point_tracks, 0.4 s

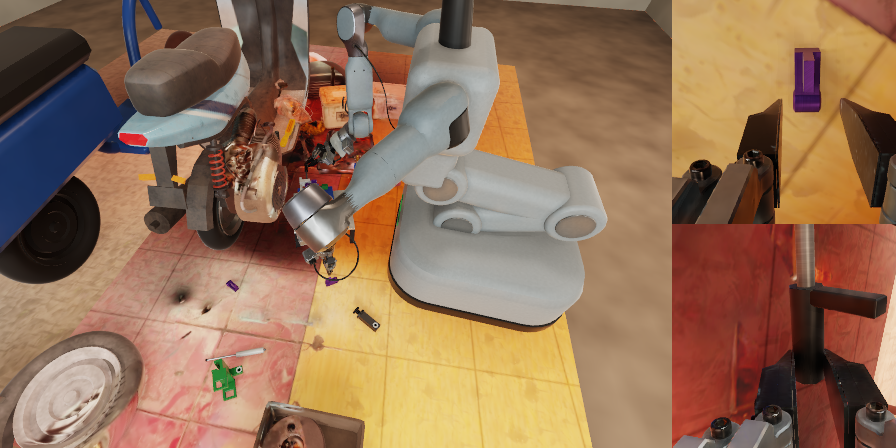R -126 -258 1469, -76 44 48, -64 -45 -62, 15. L -29 167 1209, 1 66 75, -36 -70 62, 29. Camera 1126, 0 -65 -76
0: (327.8, 150.0, 1.411)
1: (309.9, 167.1, 1.479)
2: (304.4, 162.6, 1.458)
10: (326.9, 250.4, 1.119)
11: (325.6, 265.2, 1.224)
12: (330.2, 275.9, 1.194)

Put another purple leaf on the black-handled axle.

0: (327.8, 150.0, 1.412)
1: (308.8, 166.2, 1.475)
2: (305.6, 163.6, 1.463)
10: (326.6, 251.8, 1.127)
11: (325.4, 266.4, 1.232)
12: (329.9, 276.8, 1.202)
